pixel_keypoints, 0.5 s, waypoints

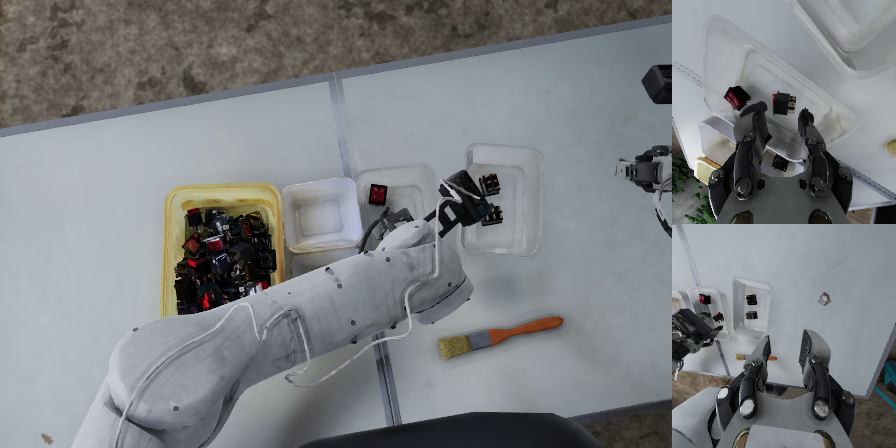R 384 -70 926, -23 -11 97, 97 -8 22, 41. L 98 23 1061, 1 -13 99, 58 81 10, 39. Camera 1078, 0 -22 -97

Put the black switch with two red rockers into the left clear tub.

R860423500776420499820416500 L576546476581551479556498479
